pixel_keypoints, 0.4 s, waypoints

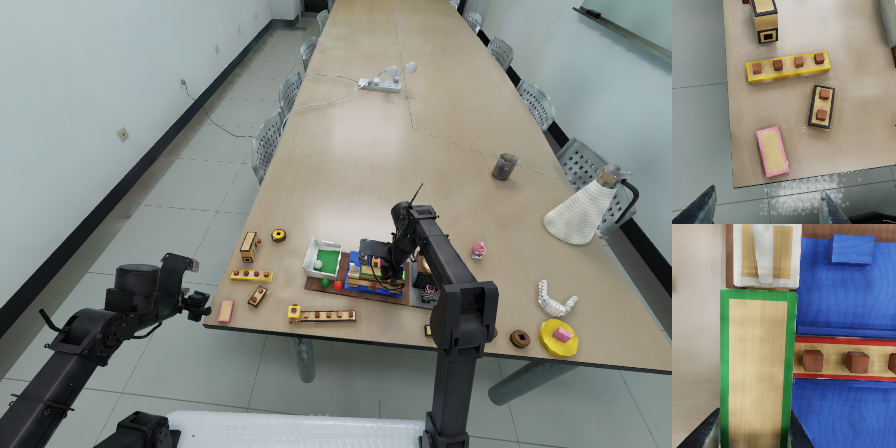R 138 139 846, -27 62 74, 17 -72 67, 31. L -324 163 680, 17 0 99, 96 21 -16, 50. Camera 820, 2 -67 -74

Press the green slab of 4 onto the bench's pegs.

R565539506547578518547569493 L321627500375612499347598501
